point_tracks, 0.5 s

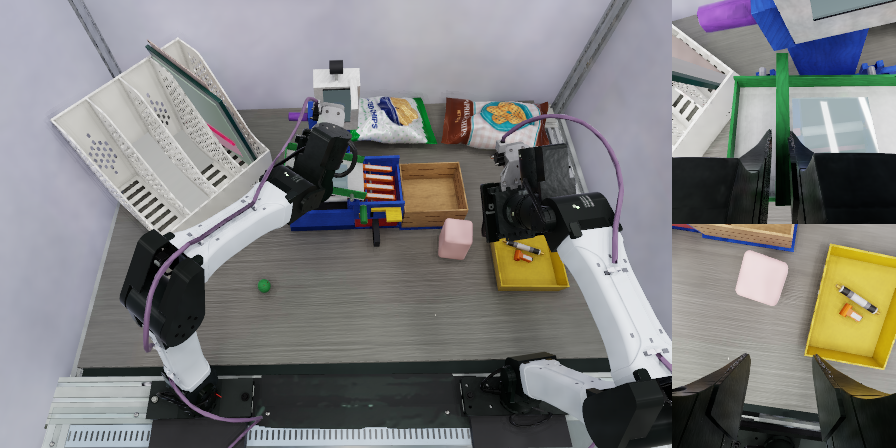R 303 5 850, -7 -8 99, 99 -15 6, 49. L -54 -130 940, -7 -52 85, 97 16 17, 10. Camera 964, -2 -49 -87
0: (530.5, 233.2, 0.730)
1: (480.7, 229.8, 0.848)
2: (516.6, 224.0, 0.852)
10: (311.0, 187.4, 0.838)
11: (316.9, 162.4, 0.943)
12: (302.6, 159.8, 0.937)

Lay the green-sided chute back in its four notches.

0: (530.7, 233.1, 0.730)
1: (480.7, 229.8, 0.848)
2: (516.8, 224.0, 0.852)
10: (313.0, 182.0, 0.844)
11: (316.9, 154.7, 0.944)
12: (307.4, 153.2, 0.941)
